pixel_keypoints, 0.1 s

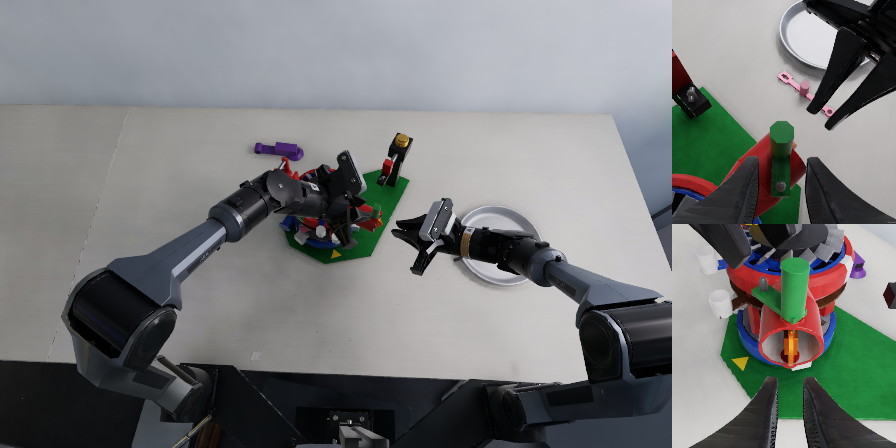R 129 10 791, -77 -16 62, 46 -81 36, 14. L 49 -28 750, 69 9 72, 30 87 -39, 26. Camera 871, 0 -42 -91

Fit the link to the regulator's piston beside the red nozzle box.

R621524498560520498568495500 L479465498529495495521460498
